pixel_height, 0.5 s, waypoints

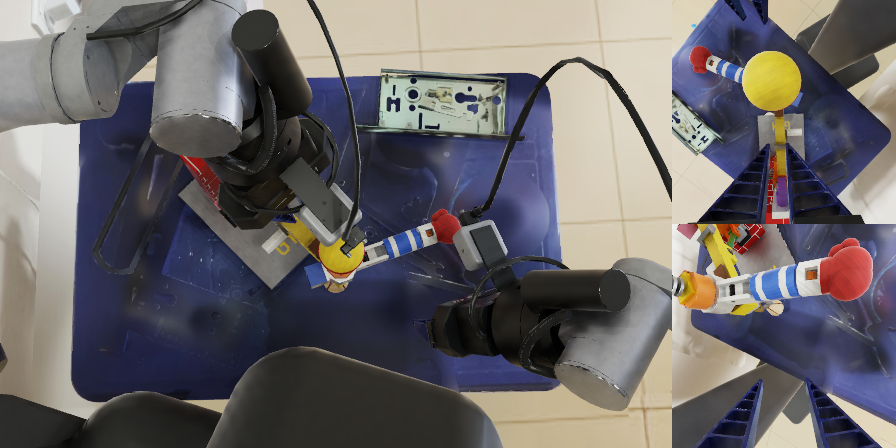R 114 963 70, -49 86 16, 85 42 31, 44. L -40 854 173, 25 94 -24, -72 1 -70, 17. Camera 1166, 0 98 18, 100 0 0

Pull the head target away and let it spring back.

R435316204500500499456 L308220310500500500499
